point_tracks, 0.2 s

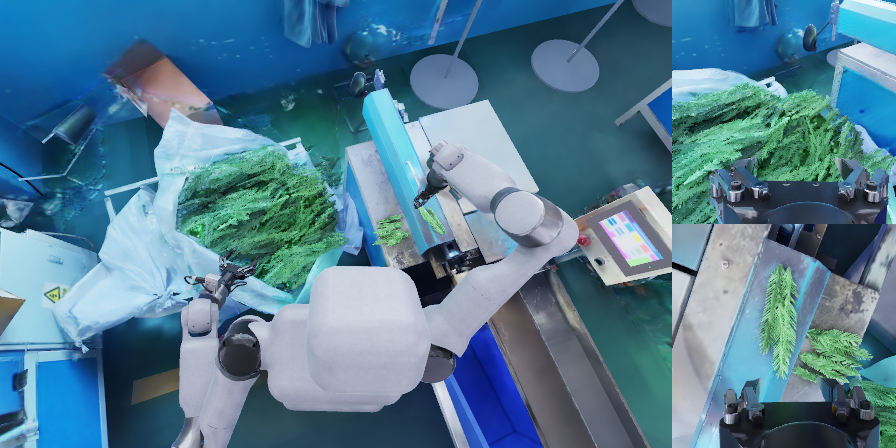R 317 -79 1182, -3 33 95, -77 59 -23, 63. L -324 105 1157, 22 -53 82, 96 28 -7, 88. Camera 1898, 1 -33 -95
0: (432.4, 188.6, 1.069)
1: (430.2, 196.1, 1.192)
2: (414.0, 209.2, 1.173)
10: (229.7, 275.4, 1.059)
11: (260.1, 257.5, 1.153)
12: (232.0, 249.0, 1.161)

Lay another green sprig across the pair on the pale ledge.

0: (436.0, 189.4, 1.065)
1: (434.5, 197.3, 1.187)
2: (417.4, 209.7, 1.170)
